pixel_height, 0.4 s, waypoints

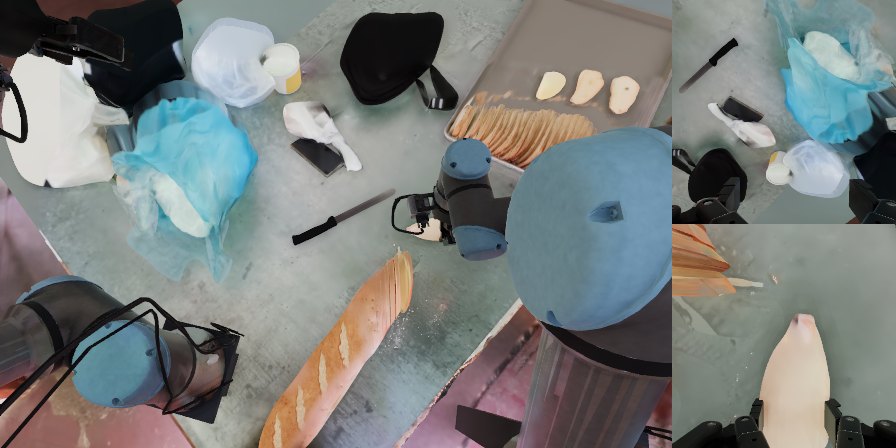R 152 871 338, 0 100 0, -12 0 99, 52. L -358 353 399, 9 89 44, -98 0 20, 88. Camera 892, -11 92 38, 99 11 0

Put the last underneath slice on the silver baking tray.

R456197110500500500501
